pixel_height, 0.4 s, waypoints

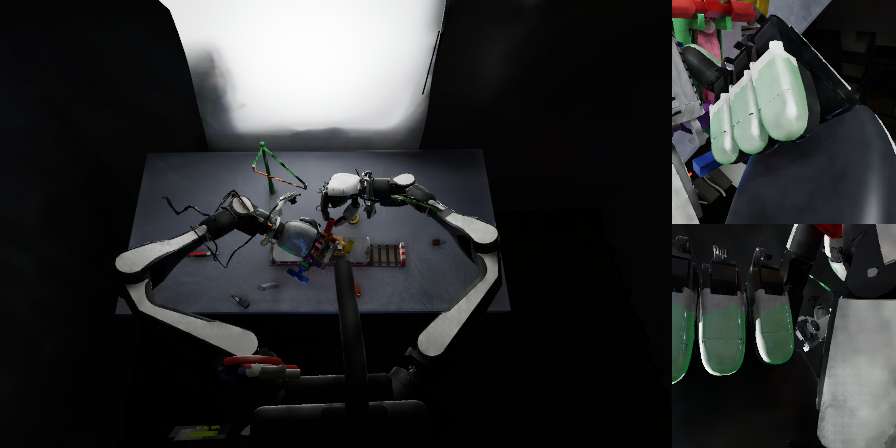R 10 1058 552, -48 46 -75, 85 5 -52, 16, tips 31 87 67, 35 47 74, 15 70 -3, 30 67 -19, 44 66 -31. L -65 1063 509, 21 85 49, 87 7 -49, 16, tips 8 -95 84, 7 -52 87, 16 -80 19, 36 -79 13, 54 -79 7. Camera 1203, 2 89 46, 100 -2 0

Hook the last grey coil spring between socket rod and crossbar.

R331222146500500501484i500500500 L307236140500502500484t500500500i500500500r500500500
